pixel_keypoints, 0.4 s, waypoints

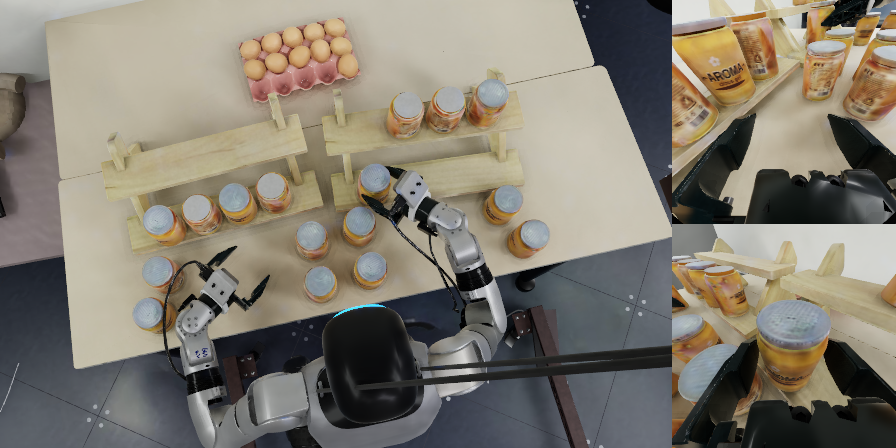R 78 -78 1222, -80 -46 39, 57 -80 21, 64. L -169 79 1230, 60 -65 47, 76 65 -6, 82. Camera 1270, 0 -24 -97

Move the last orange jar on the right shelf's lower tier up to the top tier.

R592479490532450494545424486 L371626500433586500394535500
